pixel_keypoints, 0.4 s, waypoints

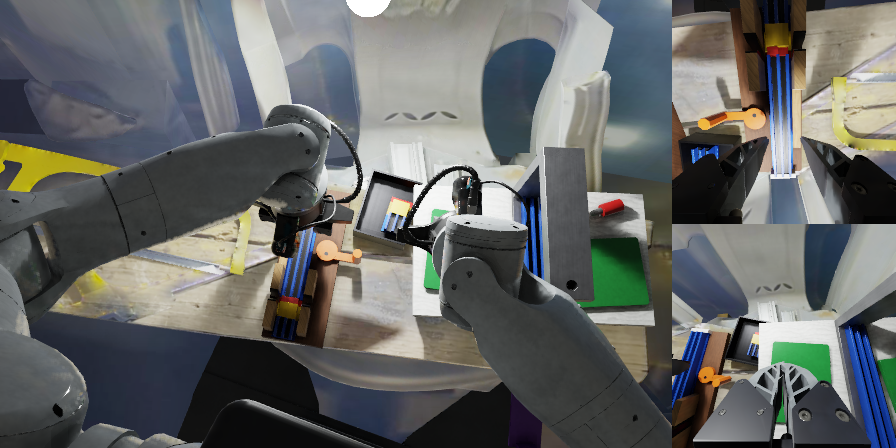R 151 10 895, 5 -16 99, 99 11 -3, 0. L -51 1 973, -1 29 96, -97 -22 6, 39. Camera 992, 0 -29 -96

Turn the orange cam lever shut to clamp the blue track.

R623539500604511500619513500 L429436480417478481461482483
